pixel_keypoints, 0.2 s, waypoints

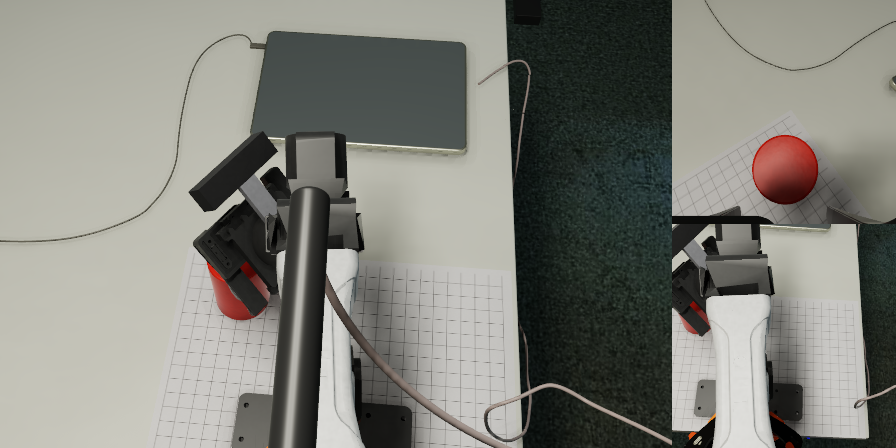R -83 53 937, -53 5 84, 62 -65 43, 74. Camera 926, 0 -55 -84

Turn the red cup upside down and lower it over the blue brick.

R482568496397612495455523497
